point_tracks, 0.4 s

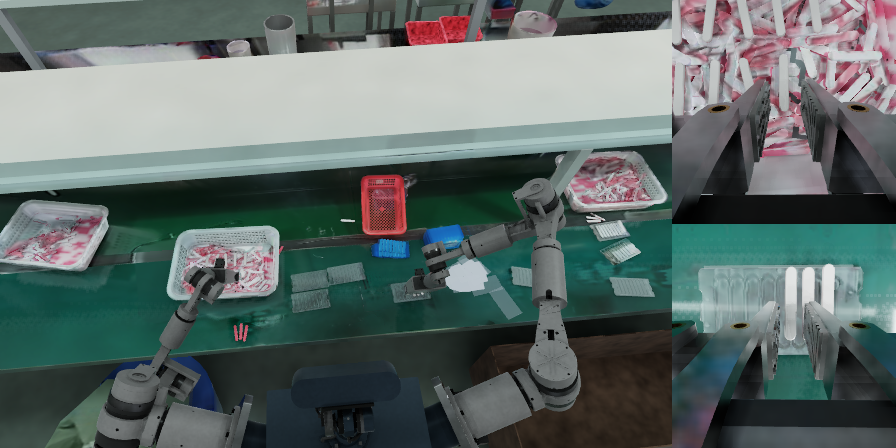R 264 221 1376, -2 27 96, 99 -11 5, 17. L -354 176 1360, 2 15 99, 100 1 -3, 21. Camera 1295, -1 -56 -83
0: (423.0, 285.4, 1.261)
1: (409.5, 290.8, 1.375)
2: (420.3, 289.5, 1.377)
10: (217.6, 276.5, 1.241)
11: (235.0, 277.3, 1.359)
12: (222.7, 277.1, 1.360)

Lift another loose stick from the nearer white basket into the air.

0: (422.3, 284.5, 1.248)
1: (407.2, 290.3, 1.362)
2: (421.1, 288.1, 1.365)
10: (219.6, 278.8, 1.261)
11: (236.7, 279.5, 1.379)
12: (224.3, 279.3, 1.380)
